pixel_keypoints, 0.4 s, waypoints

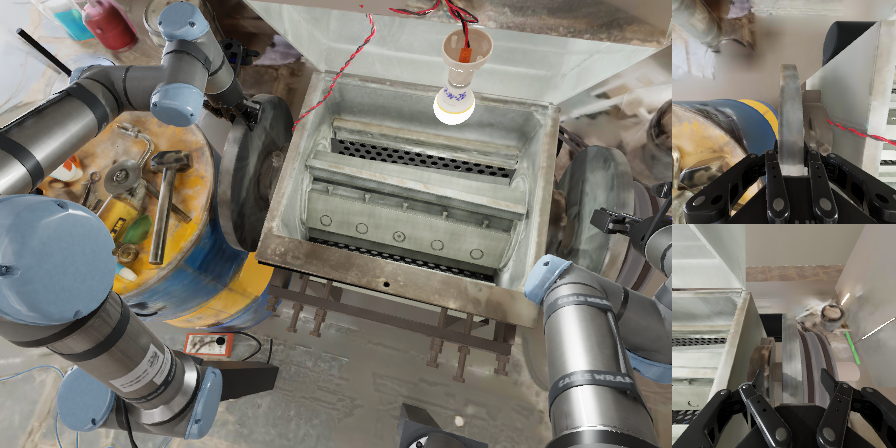R 543 -14 751, 25 -29 93, 96 20 -19, 87. L -219 -237 956, 12 31 94, 96 20 -19, 36. Camera 891, -12 -33 -94

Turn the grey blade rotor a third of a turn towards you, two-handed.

R836515441766474452835493449 L384328486409366494401364487
